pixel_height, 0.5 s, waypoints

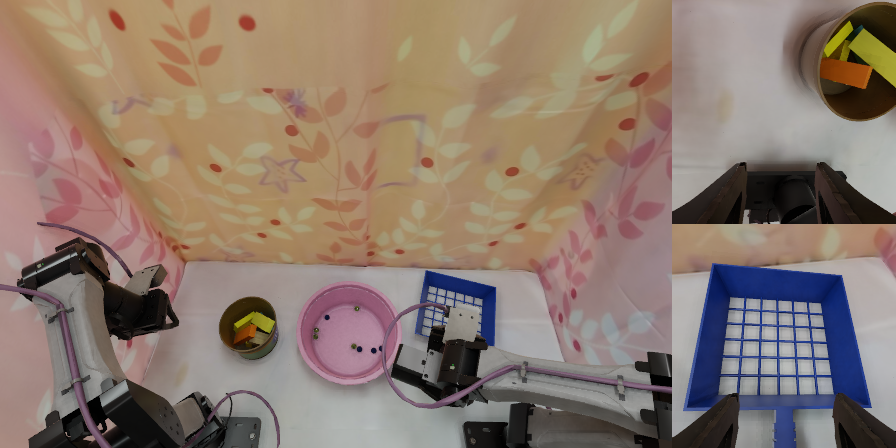R 233 718 262, 35 61 72, 93 -15 -33, 48. L -360 638 258, 19 97 12, 97 -21 12, 35. Camera 859, -3 79 62, 100 3 0

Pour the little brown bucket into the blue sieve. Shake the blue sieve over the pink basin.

done
